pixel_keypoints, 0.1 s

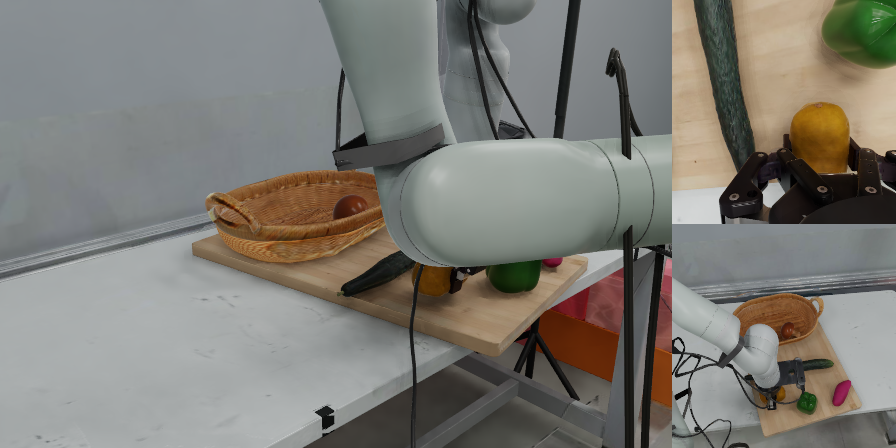R 140 71 866, -7 88 47, 65 40 -65, 57. Camera 406, 0 -95 -32

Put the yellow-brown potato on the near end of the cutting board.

R616465501592575486611592516
